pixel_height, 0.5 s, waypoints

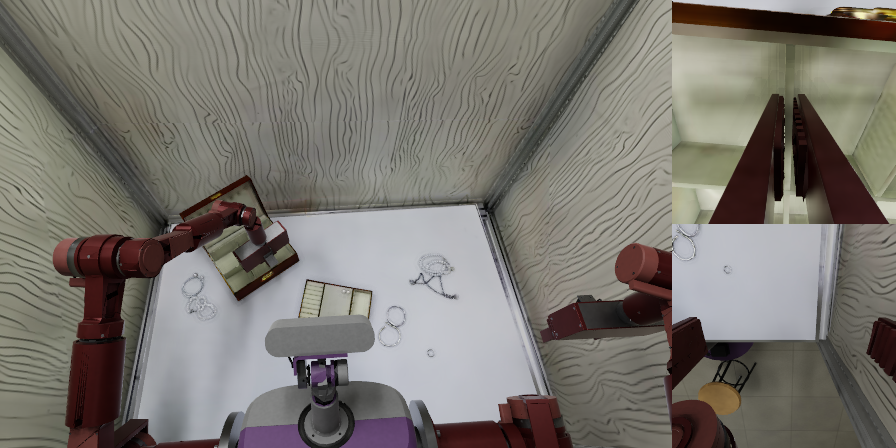R 454 731 158, -1 100 2, 100 1 5, 92. L -228 1105 472, 0 100 0, -76 0 -64, 4. Camera 1142, -1 87 49, 100 1 0

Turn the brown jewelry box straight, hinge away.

R572333411500500500500 L268272037500514500496
